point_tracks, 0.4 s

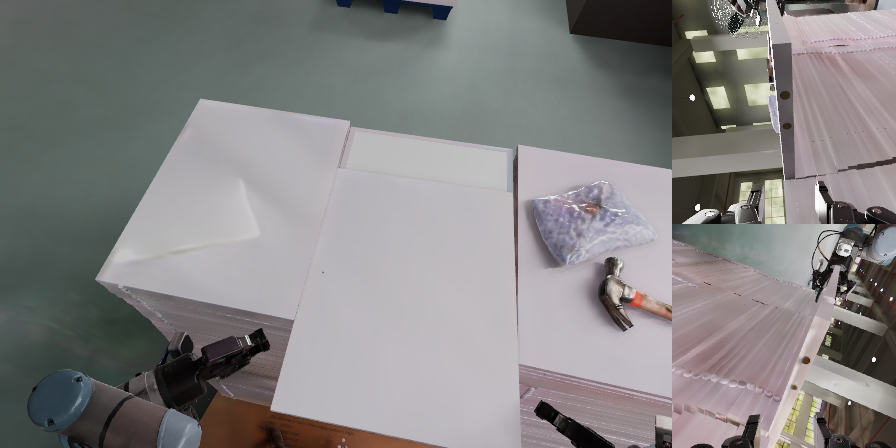R 329 294 678, -73 -48 49, -35 -35 -87, 44. L -131 204 752, 88 -39 27, -4 49 87, 45. Camera 768, 0 -56 -83
0: (625.2, 467.8, 0.619)
1: (543.2, 409.9, 0.706)
2: (545.9, 410.8, 0.650)
10: (194.9, 374.0, 0.720)
11: (263.2, 345.2, 0.780)
12: (259.2, 335.6, 0.724)

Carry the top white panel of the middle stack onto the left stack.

0: (619.8, 464.4, 0.643)
1: (545.1, 401.1, 0.721)
2: (554.1, 401.7, 0.663)
10: (194.9, 373.9, 0.720)
11: (263.2, 345.1, 0.780)
12: (259.2, 335.7, 0.724)
